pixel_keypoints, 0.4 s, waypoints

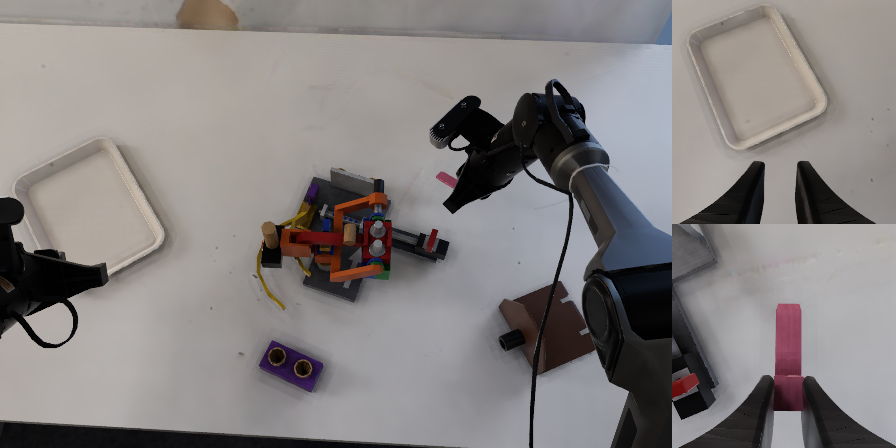R 192 -58 889, -20 26 95, 70 -64 32, 14. L -320 44 678, -8 -18 98, 99 -9 6, 17. Camera 873, -2 -43 -90

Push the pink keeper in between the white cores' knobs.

R680429459626490455629472454 L164608500229557500199562500
